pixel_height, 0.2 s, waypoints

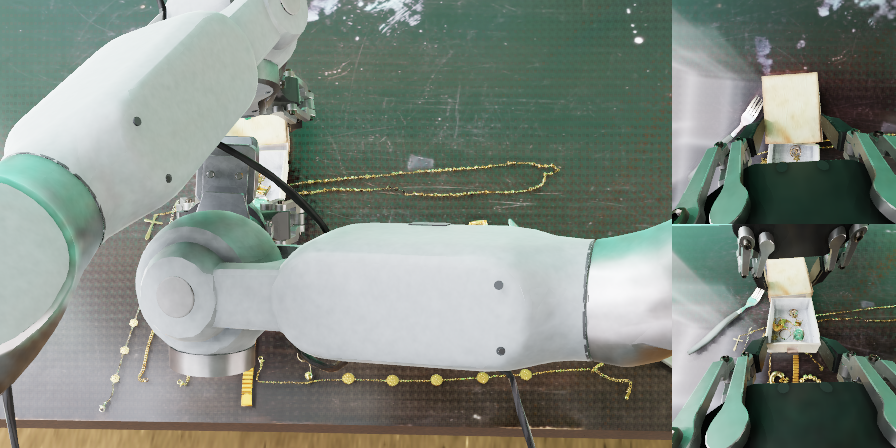R -82 837 545, 2 76 65, 100 -1 -2, 64. L -83 848 645, -4 94 34, 100 0 9, 69. Camera 885, 0 85 53, 100 0 0

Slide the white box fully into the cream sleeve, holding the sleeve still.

R242205054500500500493 L252130038500500500485
